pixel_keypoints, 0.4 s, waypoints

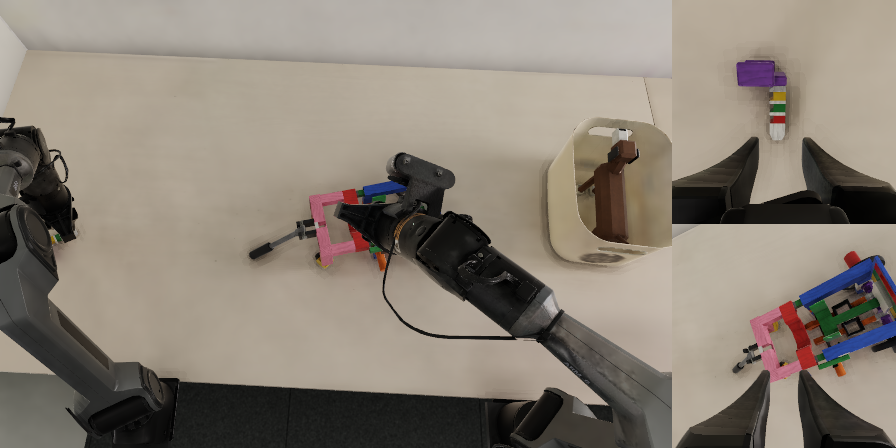R 59 -5 689, -25 -15 96, 91 29 28, 19. L -501 -6 886, -20 48 86, -55 -78 31, 32. Camera 878, 0 -37 -93

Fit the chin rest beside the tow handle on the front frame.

R593492420532455417546483424 L206445501221480502234515500
